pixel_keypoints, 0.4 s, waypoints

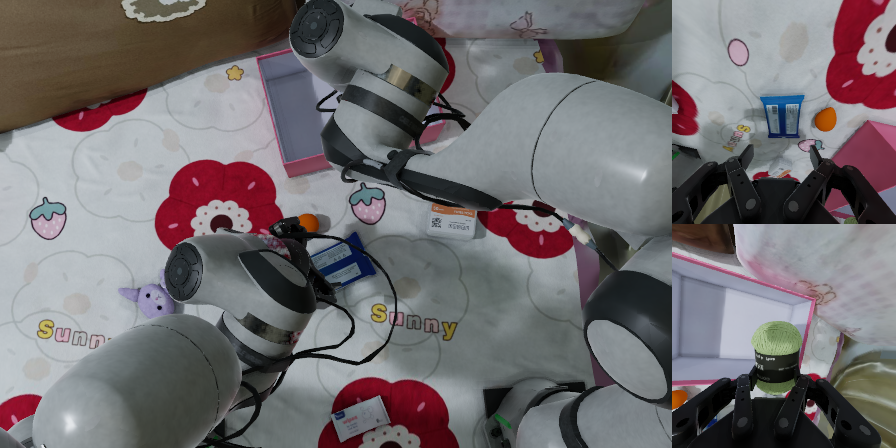R 95 -208 1015, 33 1 94, 85 -44 -30, 59. L -17 61 1043, 46 2 89, -42 -88 23, 89. Camera 1111, 0 -22 -97

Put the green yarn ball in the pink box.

R529258499539297495567279501 L452559500475510501504601499
